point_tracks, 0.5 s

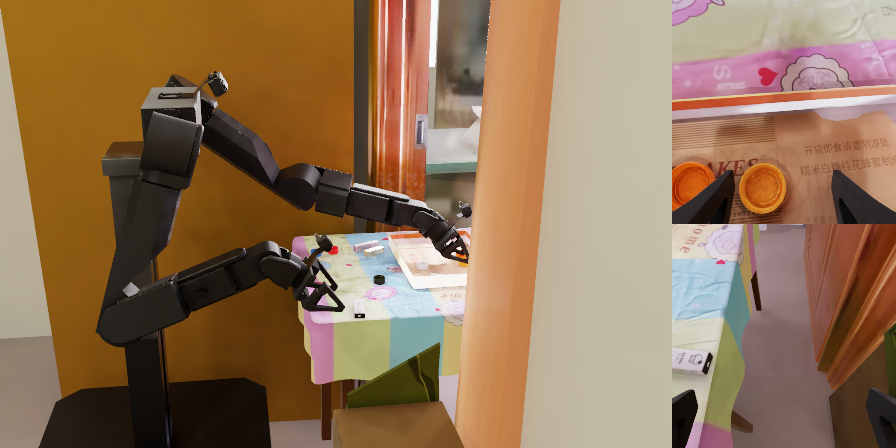R -1 154 1589, 82 49 30, 14 34 -93, 99. L 340 83 1971, 73 63 25, 4 33 -94, 58. Camera 791, 0 -94 -34
0: (288.3, 270.0, 1.553)
1: (331.7, 284.7, 1.645)
2: (339.5, 308.7, 1.534)
10: (432.9, 226.6, 1.941)
11: (467.7, 260.7, 1.934)
12: (461.6, 249.9, 2.008)

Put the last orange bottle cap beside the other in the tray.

0: (288.3, 270.0, 1.553)
1: (331.7, 284.7, 1.645)
2: (339.5, 308.8, 1.534)
10: (430.4, 222.3, 1.972)
11: (469.0, 256.0, 1.947)
12: (459.3, 239.5, 2.059)
